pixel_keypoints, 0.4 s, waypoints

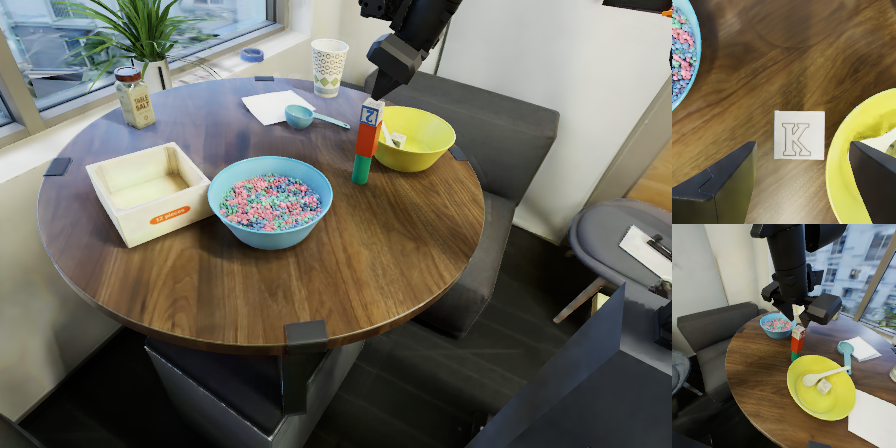R 71 -205 570, -41 56 72, 39 -61 70, 46. Camera 405, 10 -73 -67

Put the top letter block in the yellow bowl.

R579220549530336547543314538
